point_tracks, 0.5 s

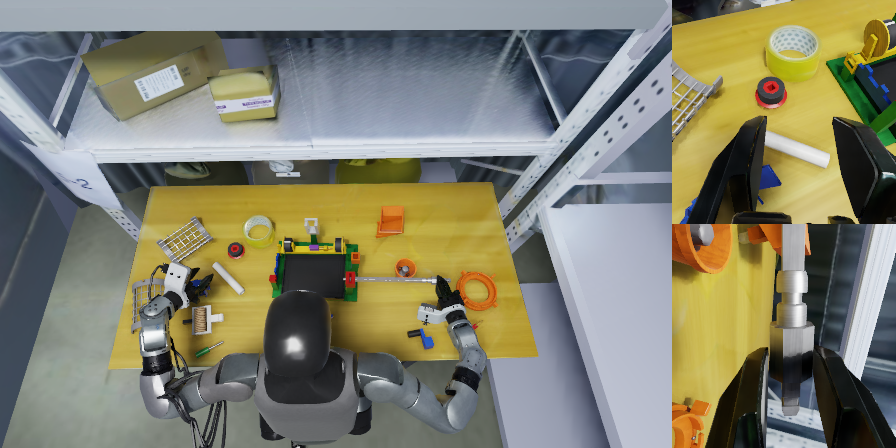R 283 158 1028, -18 -70 69, -7 -69 -72, 22. L -347 131 982, 37 -46 81, 91 35 -22, 38. Camera 1116, 2 -46 -89
0: (457.0, 319.9, 0.946)
1: (438.2, 285.8, 1.043)
2: (440.2, 277.0, 1.013)
10: (170.3, 302.7, 0.886)
11: (213.0, 278.2, 0.976)
12: (194.6, 269.8, 0.989)

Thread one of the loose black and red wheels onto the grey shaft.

0: (450.2, 319.5, 0.947)
1: (432.6, 283.3, 1.036)
2: (433.4, 279.1, 1.022)
10: (167.5, 302.7, 0.884)
11: (209.2, 277.7, 0.977)
12: (190.6, 269.9, 0.988)
